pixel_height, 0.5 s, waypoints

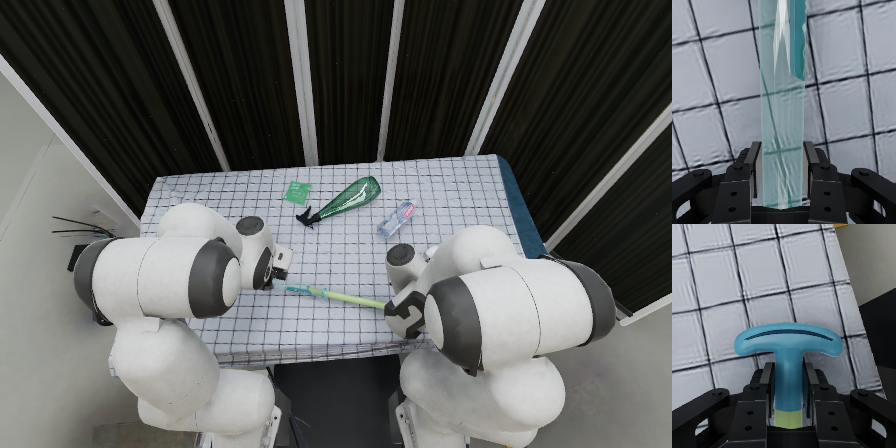R 226 1056 361, 27 96 -9, -22 -2 -98, 19. L -230 1061 466, -1 100 -1, -21 -1 -98, 27. Camera 1099, -2 84 54, 100 2 0

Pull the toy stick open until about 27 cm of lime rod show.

R416309033499501501481 L271280032501501499473
